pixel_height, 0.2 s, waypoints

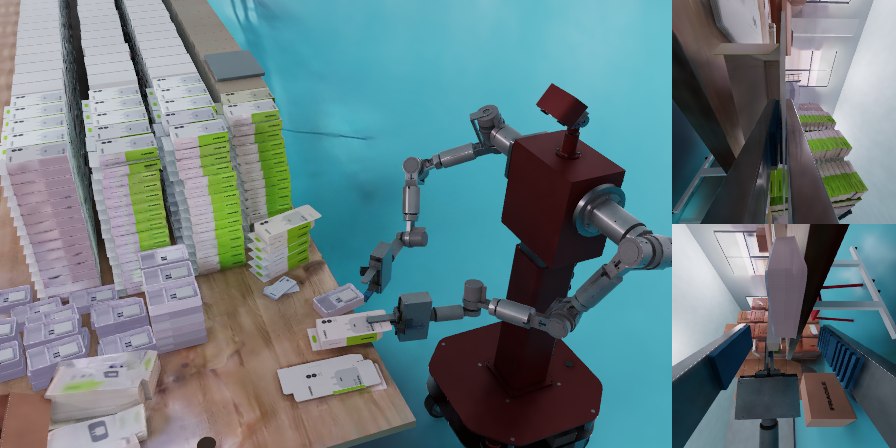R 90 1324 1580, -44 0 -90, 1 100 0, 61. L 100 1283 1391, -98 -3 -19, 3 -100 1, 2. Base. Head 0 54. Camera 1339, 0 56 83, 100 0 0

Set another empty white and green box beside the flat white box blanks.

R362291015501499500487 L371323049500500500499 B500500500
